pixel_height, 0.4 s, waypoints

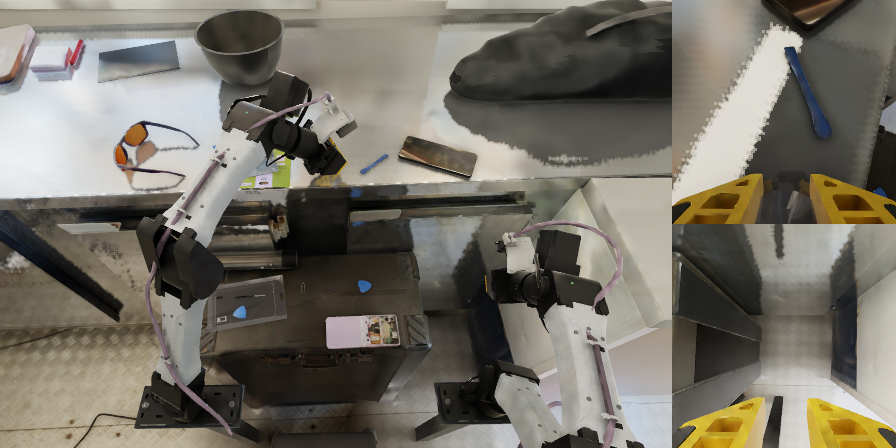R 354 727 345, -3 86 50, 100 0 5, 20. L 10 580 562, 69 67 29, 42 -4 -91, 23. Camera 859, 0 83 56, 100 -1 0

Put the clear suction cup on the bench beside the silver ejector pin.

R500282132500500500500 L339154289503500499496
